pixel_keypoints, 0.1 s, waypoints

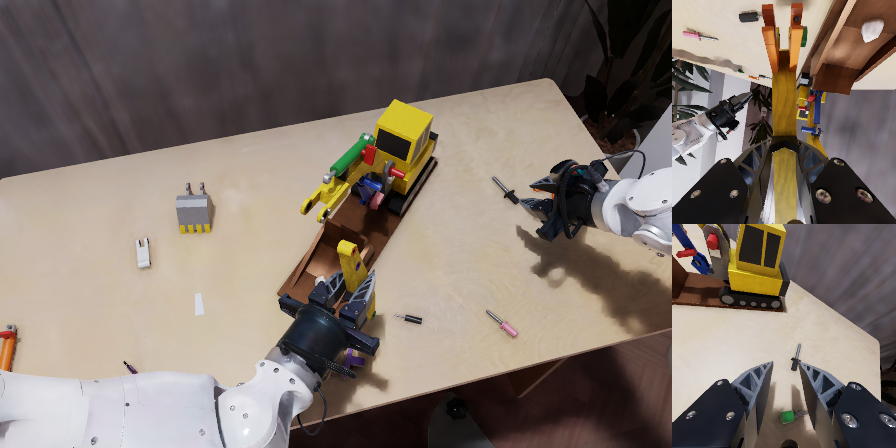R 333 -47 875, -38 -13 91, 64 -75 16, 31. L 32 69 722, 52 -65 56, -85 -32 41, 20. Camera 819, 0 -54 -84

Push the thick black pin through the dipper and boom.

R756472513690475512707448512 L474677496515573490528579499
